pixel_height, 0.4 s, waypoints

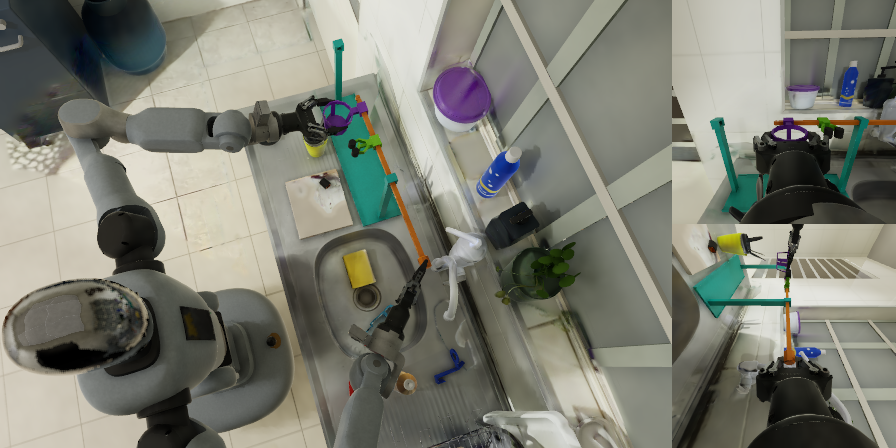R 211 1134 236, 47 -1 88, -1 -100 0, 26. L 10 1125 645, 93 23 30, 31 0 -95, 80. Camera 1444, 0 96 29, 100 0 0

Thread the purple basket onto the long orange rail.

R413242309500499501474 L333094318500499500459
